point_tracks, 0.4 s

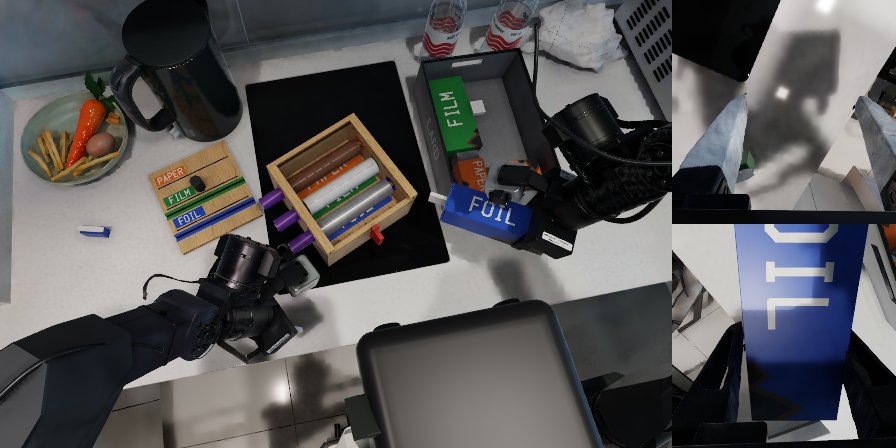R 273 4 604, -15 27 95, 39 -87 31, 46. L -81 135 669, 30 16 94, 59 74 -32, 61. Camera 743, 0 -29 -96
0: (588.6, 198.8, 0.490)
1: (522.7, 247.4, 0.594)
2: (534.3, 206.8, 0.615)
10: (246.6, 312.4, 0.556)
11: (298.8, 331.2, 0.656)
12: (270.2, 289.6, 0.681)

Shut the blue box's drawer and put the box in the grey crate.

0: (589.4, 156.8, 0.506)
1: (532.1, 190.8, 0.622)
2: (539.7, 181.0, 0.625)
10: (216.6, 306.6, 0.553)
11: (264.7, 327.7, 0.659)
12: (227.4, 293.8, 0.678)
